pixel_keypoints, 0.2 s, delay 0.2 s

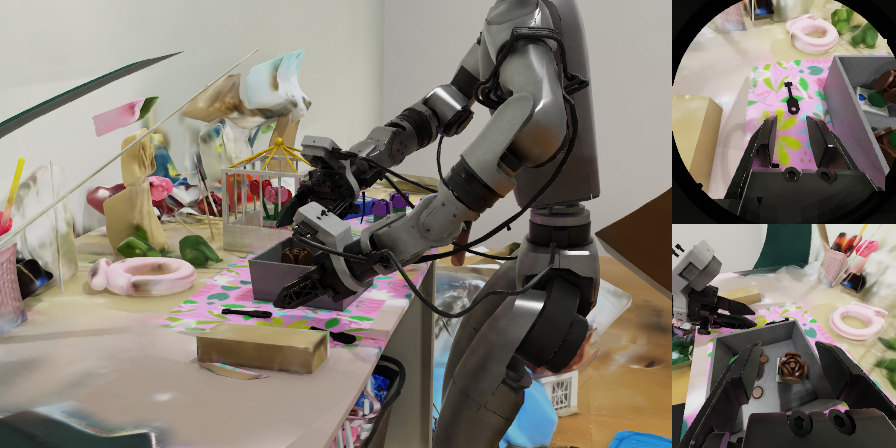R -50 2 1142, -56 55 -62, -79 -14 59, 59. L -59 89 1028, -79 42 45, 38 -23 89, 33. Camera 368, 0 -97 -24

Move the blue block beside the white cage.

R512432496488506494441493496 L531550498462599500442620496
